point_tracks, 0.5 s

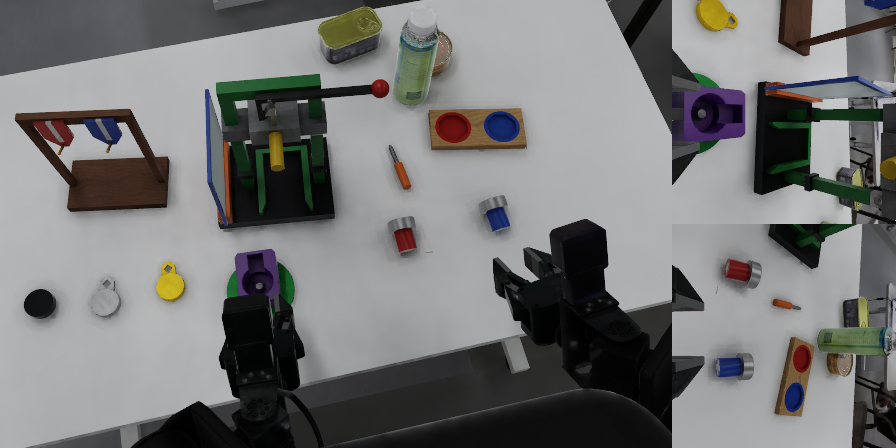R 226 53 829, -25 -42 87, 94 -30 13, 35. L -97 110 841, -12 -52 85, 99 -14 6, 39. Camera 900, 0 -39 -92
0: (569.5, 317.6, 0.725)
1: (495.9, 272.7, 0.826)
2: (536.0, 259.0, 0.833)
10: (263.1, 377.5, 0.739)
11: (283.3, 306.6, 0.842)
12: (237.1, 313.5, 0.839)

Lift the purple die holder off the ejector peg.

0: (569.5, 317.8, 0.725)
1: (495.5, 272.9, 0.826)
2: (536.3, 259.0, 0.833)
10: (263.6, 388.1, 0.752)
11: (284.2, 317.3, 0.856)
12: (237.8, 324.2, 0.852)
